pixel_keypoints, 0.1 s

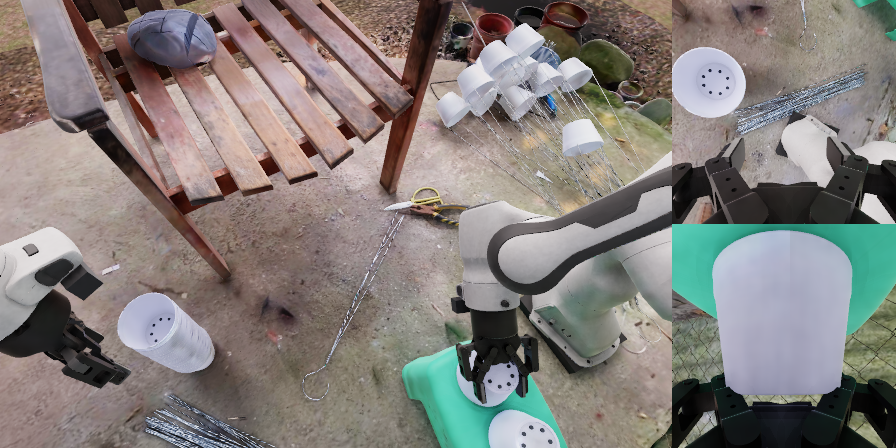R 290 295 653, 12 99 3, 99 -12 5, 62. L -311 179 501, 20 60 77, 76 40 -51, 73. Camera 969, 0 -48 -88

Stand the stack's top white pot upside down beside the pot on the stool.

R657650500636755499691744500 L198644501289730498256668503
